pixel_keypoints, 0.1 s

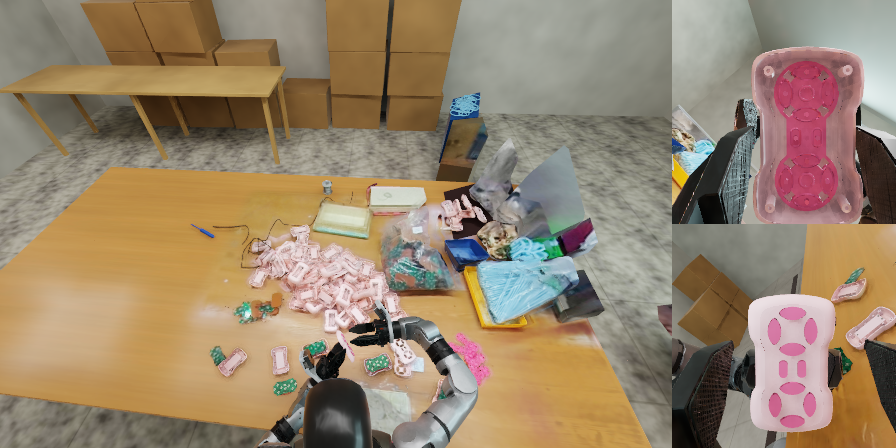R 49 315 834, -99 13 0, -1 -7 100, 65. L 17 346 835, 56 -82 -5, 2 8 -100, 48. Camera 1036, -3 -69 -72

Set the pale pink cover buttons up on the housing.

R556659499515679493513657503 L482733500506686527505679475
